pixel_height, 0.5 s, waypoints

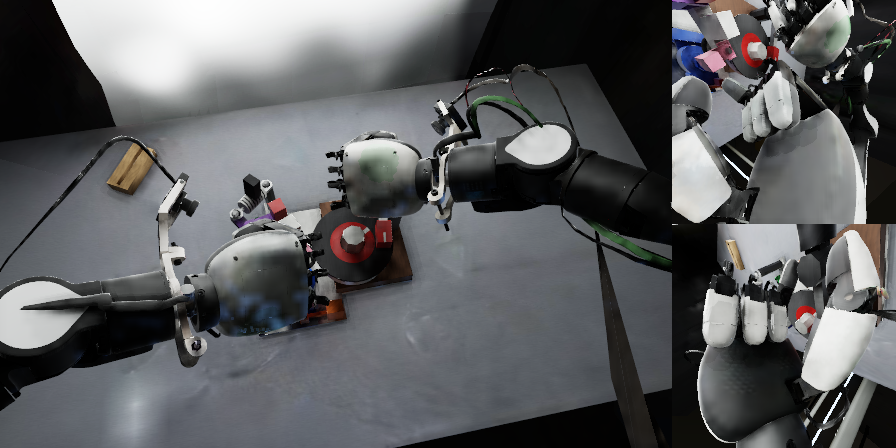R 61 524 323, -2 98 17, 100 2 1, 33, tips 43 104 69, 46 44 74, 27 74 4, 40 74 -9, 51 73 -27. L -86 485 168, 1 100 1, 98 -1 17, 13, tips 36 -93 67, 35 -52 68, 12 -75 5, 24 -77 -10, 38 -77 -26. Camera 640, 0 90 43, 100 0 0

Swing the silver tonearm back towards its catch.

R379178113499500499467t500495499i500504499 L260269156500499500506t500501499i500499500l500500500
